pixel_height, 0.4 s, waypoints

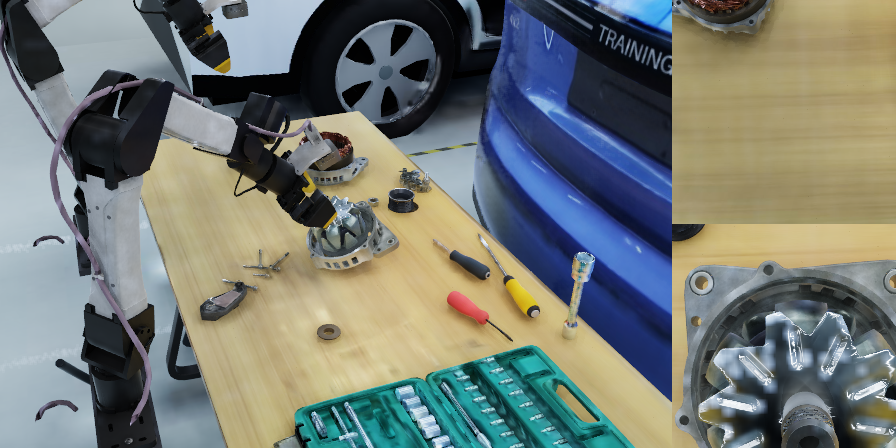R -29 629 1119, 66 66 36, 40 8 -91, 93. L -218 438 1317, 46 87 16, 34 0 -94, 94. Camera 759, 0 52 86, 100 0 0

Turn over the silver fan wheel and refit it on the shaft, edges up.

R327211108499505500501 L218058321
